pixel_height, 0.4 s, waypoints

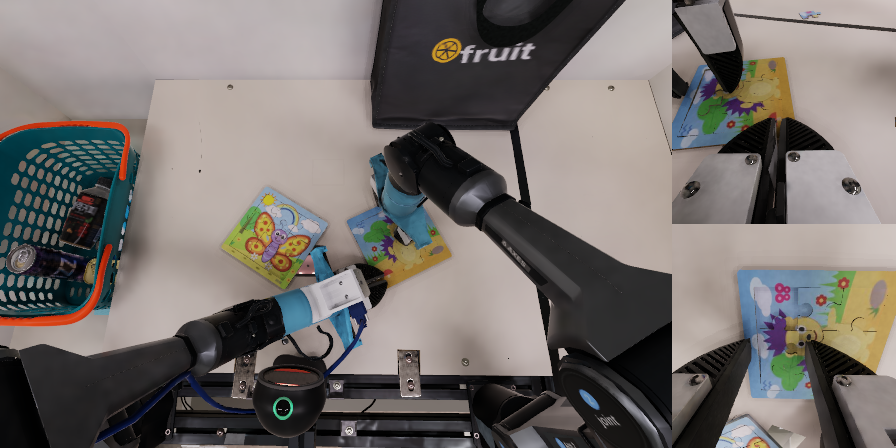R 100 561 175, 3 100 3, 44 1 -90, 52. L 69 564 58, 81 50 31, 35 2 -94, 4. Camera 585, -1 96 28, 100 1 0

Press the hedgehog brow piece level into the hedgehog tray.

R391215029501500501499 L368286000495500510499
